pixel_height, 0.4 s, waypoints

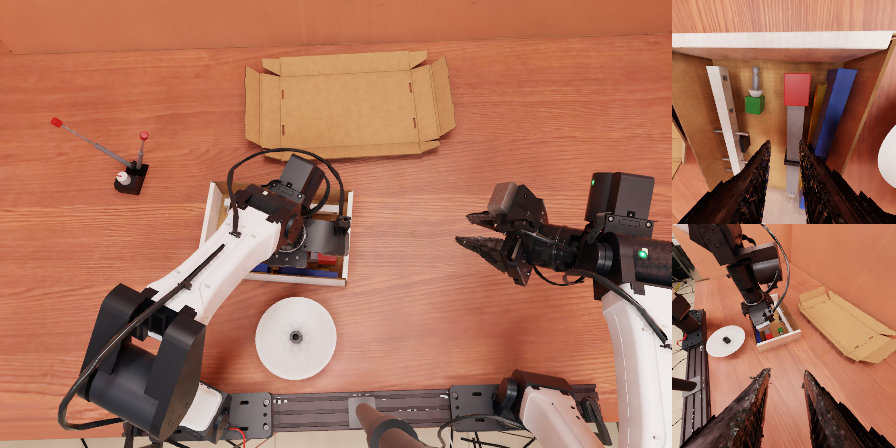R 183 639 210, -78 51 37, 44 1 90, 32. L -80 816 245, 7 99 13, -4 13 -99, 29. Camera 885, -1 95 33, 100 1 0

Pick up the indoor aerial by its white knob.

R472230246500500500499 L277227129514499494499
